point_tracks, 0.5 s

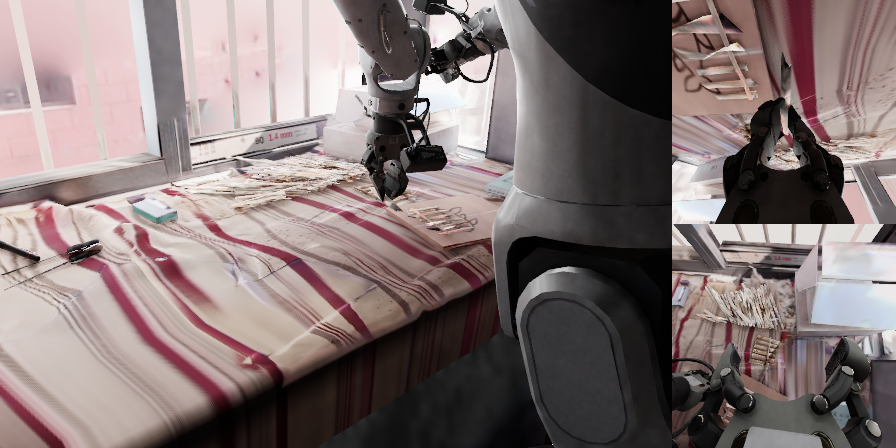R 166 -293 1103, -64 29 71, 66 -27 70, 121. L 87 -54 983, -2 92 40, -94 13 -33, 4. Camera 397, 1 -92 -40
0: (468.1, 45.6, 1.018)
1: (398.8, 79.7, 1.054)
2: (438.1, 73.9, 1.153)
10: (388.7, 127.0, 0.935)
11: (378.8, 194.4, 0.979)
12: (391.0, 192.9, 0.987)

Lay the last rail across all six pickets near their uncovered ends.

10: (426.2, 129.0, 0.930)
11: (416.2, 196.8, 0.974)
12: (426.2, 195.3, 0.981)
